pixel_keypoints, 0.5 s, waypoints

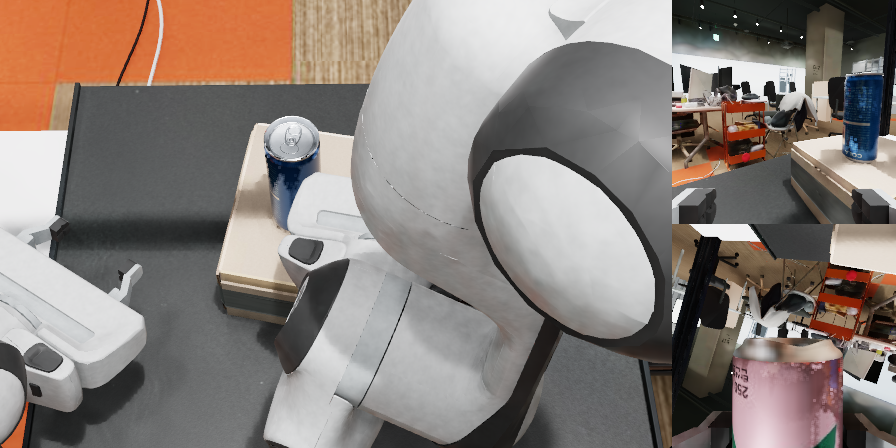R 82 -51 880, 37 -80 47, -89 -16 42, 52. L -234 26 965, 54 -64 55, 84 47 -28, 76. Camera 1000, 0 -50 -87

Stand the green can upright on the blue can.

R476494459535317477458311454 L169672500299577499220504501
